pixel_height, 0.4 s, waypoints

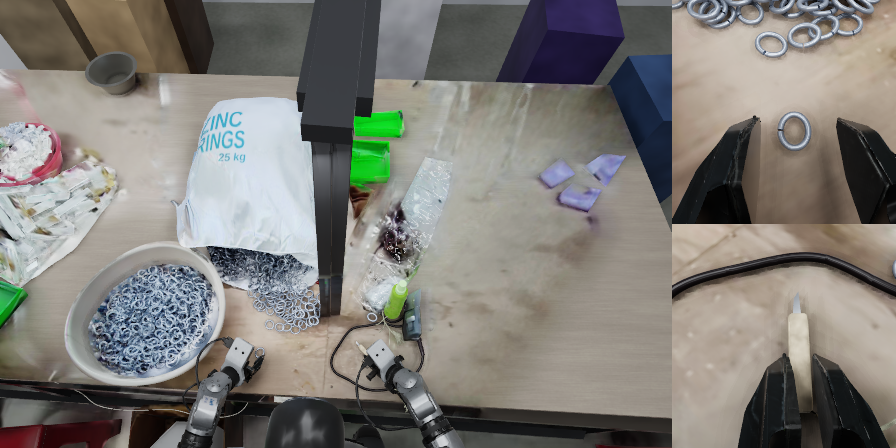R 93 1154 243, -50 66 55, 74 1 67, 11. L -200 1126 243, 38 66 65, 87 -2 -49, 41. Camera 1168, 1 88 48, 100 -1 0

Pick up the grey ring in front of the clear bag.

R371355012500501499517 L255353042500500500501
